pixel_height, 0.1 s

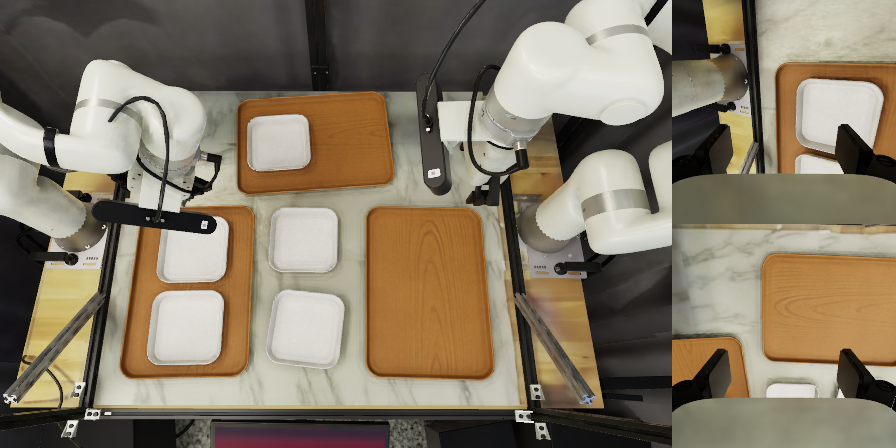R 225 659 322, 1 100 2, 1 2 -100, 89. L -337 749 325, -44 90 -1, 90 44 1, 88. Camera 954, 0 94 34, 100 0 0

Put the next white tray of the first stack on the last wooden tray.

L150188234500500498501
